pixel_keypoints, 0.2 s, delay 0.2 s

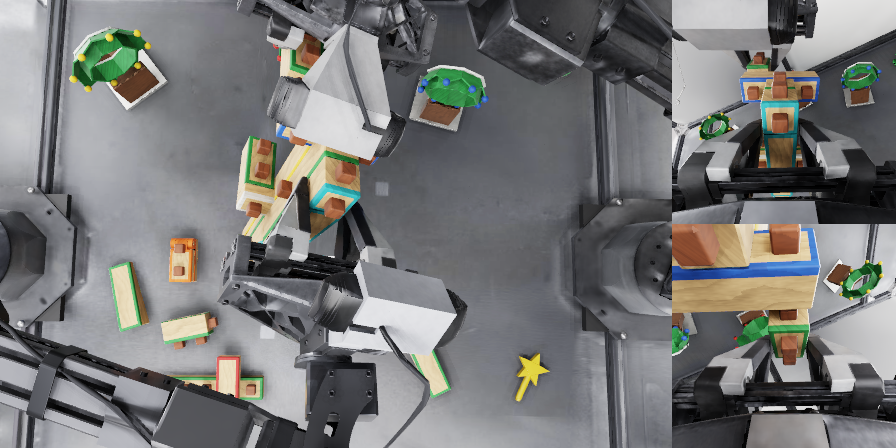R -31 -165 440, -38 -2 92, -90 -20 -38, 31. L -11 -25 403, -2 -86 51, 90 21 38, 31. Camera 712, 1 -9 -100

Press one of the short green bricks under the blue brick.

R522165501477251488458240514 L489659498499459483478451512
